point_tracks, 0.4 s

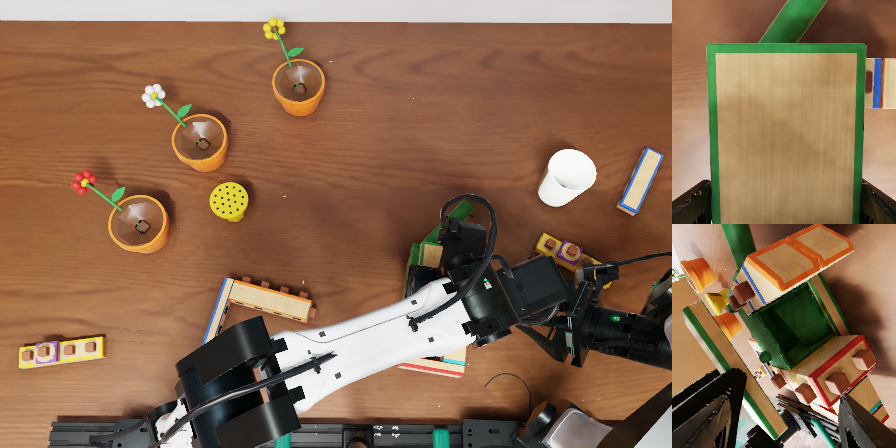R 256 120 784, -77 -14 62, 29 79 54, 50. L 146 92 786, 0 -3 100, 99 15 0, 63. Camera 901, 0 -34 -94
0: (612.5, 332.5, 0.710)
1: (517.0, 291.7, 0.765)
2: (522.5, 327.2, 0.803)
10: (459.5, 304.1, 0.666)
11: (470.1, 294.3, 0.786)
12: (411.4, 285.2, 0.785)

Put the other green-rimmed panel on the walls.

0: (612.6, 332.9, 0.710)
1: (517.1, 291.5, 0.764)
2: (522.5, 327.4, 0.803)
10: (458.9, 304.1, 0.667)
11: (454.7, 291.4, 0.787)
12: (424.8, 286.9, 0.786)
